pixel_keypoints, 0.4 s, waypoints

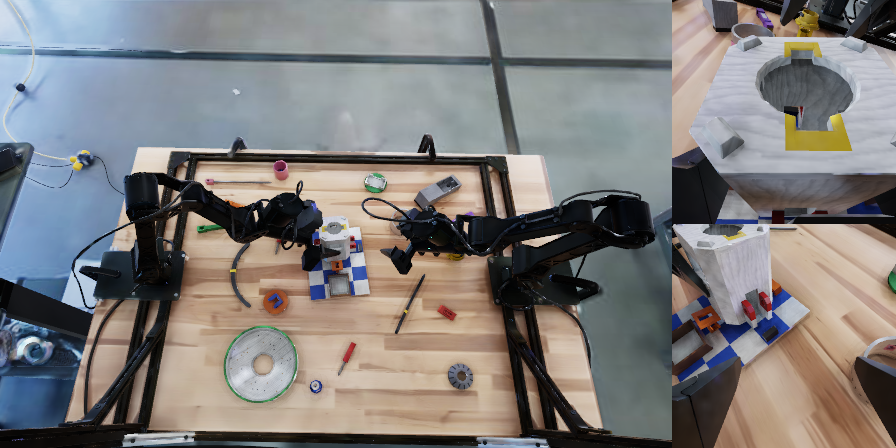R 144 40 1017, -66 0 75, 55 -68 48, 80. L -5 42 1040, 87 21 43, 11 79 -61, 74. Camera 1024, 1 -42 -91

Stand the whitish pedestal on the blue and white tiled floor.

R596526502547545500566504501 L456517500500541518497515490
